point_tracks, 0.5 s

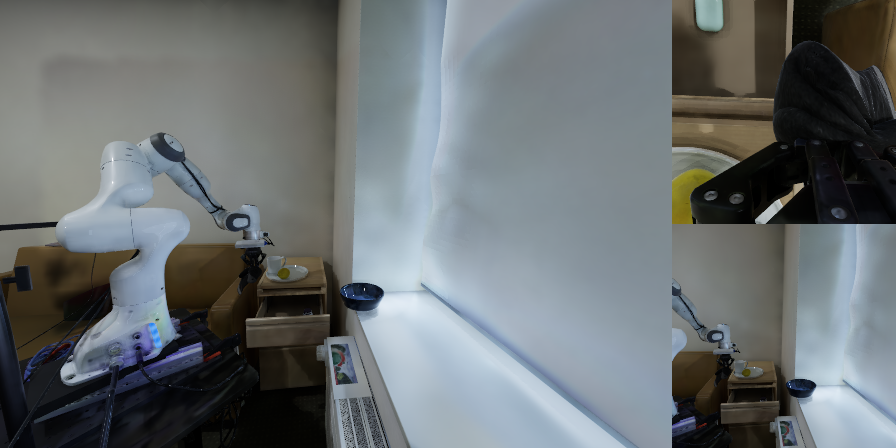R -433 244 1157, 1 99 15, -99 3 -11, 12. Camera 702, 2 -99 -13
0: (253.3, 247.8, 1.139)
1: (257.9, 269.6, 1.159)
2: (251.7, 269.8, 1.155)

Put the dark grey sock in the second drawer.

0: (269.4, 248.3, 1.121)
1: (271.8, 270.6, 1.138)
2: (267.8, 270.7, 1.136)
